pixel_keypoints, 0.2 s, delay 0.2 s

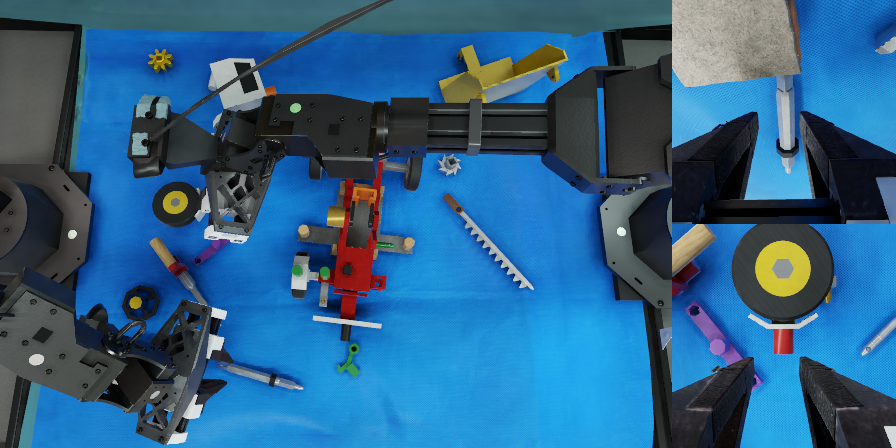R -161 -34 600, -51 28 81, -1 -95 32, 25. L -152 190 596, 29 30 91, 27 -94 23, 23. Camera 657, 1 -23 -97

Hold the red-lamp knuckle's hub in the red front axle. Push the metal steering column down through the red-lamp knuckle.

R405417543374490537377444536 L337712529396693522388736524
